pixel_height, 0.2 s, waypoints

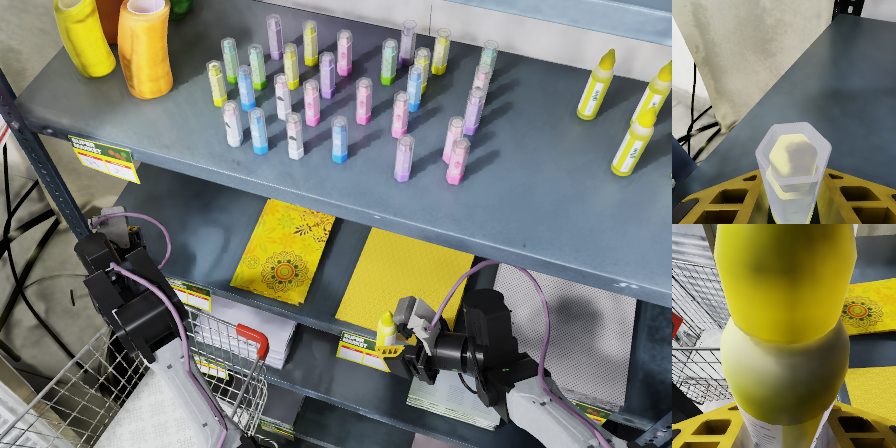R 78 963 448, -87 38 32, 35 3 94, 28. L -421 1087 740, -17 35 92, 98 0 19, 23. Camera 1124, 0 82 57, 100 0 0

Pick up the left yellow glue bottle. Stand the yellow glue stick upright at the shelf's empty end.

R385342167501497502489 L124235032499499499490
